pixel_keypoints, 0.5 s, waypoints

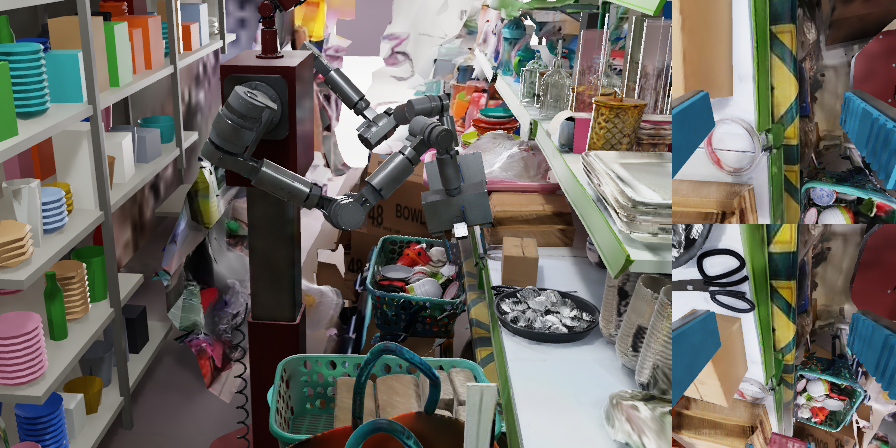R 300 61 1799, 26 81 53, -96 18 19, 74. L 328 -11 1985, 20 98 6, -96 19 19, 74. Base. Camera 792, 0 -94 -34

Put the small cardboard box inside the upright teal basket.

L619425500610499500646488500 B524505500
